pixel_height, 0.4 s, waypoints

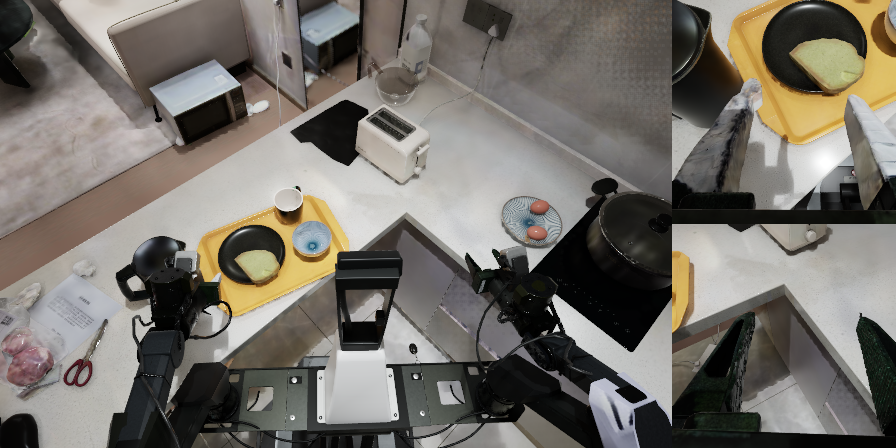R 322 783 420, -21 29 94, 98 8 19, 59. L -299 786 374, -4 59 80, 100 5 1, 55. Camera 1049, -1 84 55, 100 1 0

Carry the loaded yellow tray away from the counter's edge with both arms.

R430229230485485502499 L206234253453501491499
